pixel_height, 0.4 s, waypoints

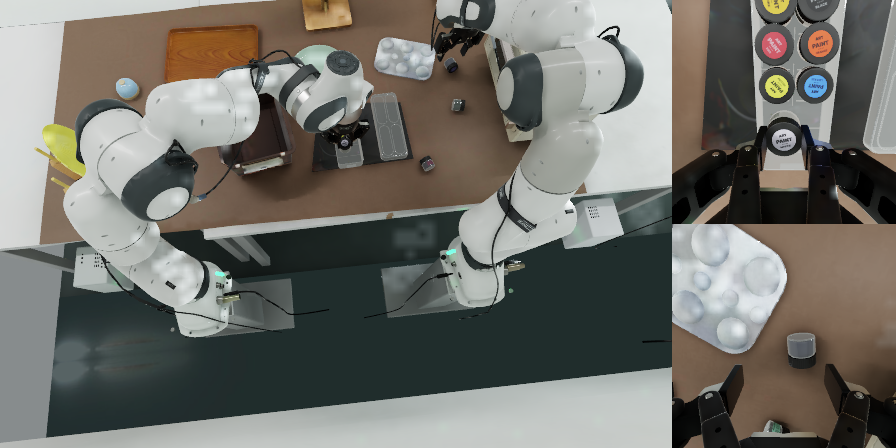R 342 1016 838, -9 100 -1, 95 9 30, 77. L 12 1021 546, 2 100 0, 99 -2 15, 34. Camera 1086, -1 96 28, 100 1 0

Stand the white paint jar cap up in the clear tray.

R452059038501489491501 L342143053501501503466
